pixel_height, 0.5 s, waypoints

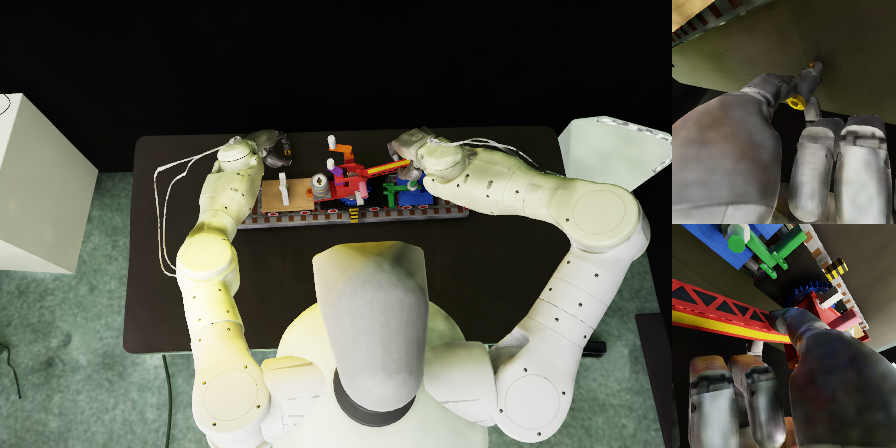R 133 1117 523, -17 98 2, 13 4 -99, 13, tips -28 -86 195, -26 -106 196, -15 -76 99, 4 -80 92, 22 -87 79. L -148 1255 626, 50 87 1, -26 14 95, 15, tips -31 92 191, -30 114 191, -12 79 97, 5 80 91, 24 86 80. Camera 1301, -1 95 32, 100 1 0

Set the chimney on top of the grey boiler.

R398166184500500500491t500500500i500500500m500500500r500500500 L296148181502496498485t500500500i500500500m500500500
